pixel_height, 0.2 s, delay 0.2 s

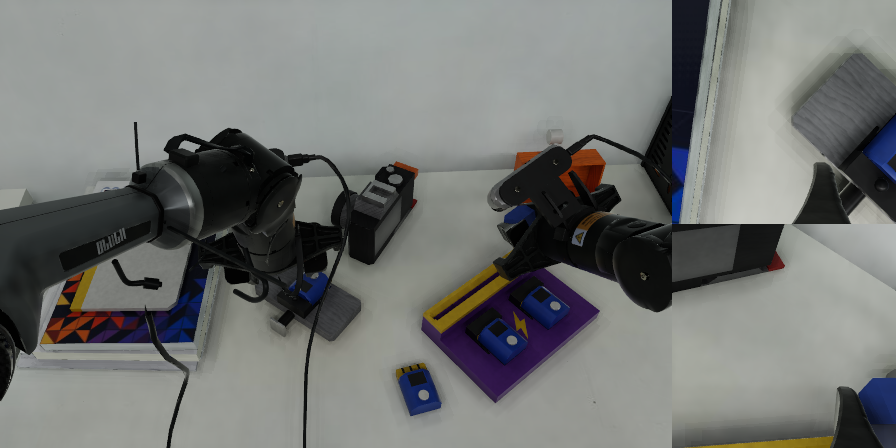R 190 484 440, -24 60 76, 83 -28 48, 33. L -85 502 394, -1 94 34, 99 -3 12, 54. Camera 581, -3 74 67, 100 4 0

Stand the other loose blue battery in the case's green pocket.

R555192099511528522488 L280268079500500500501
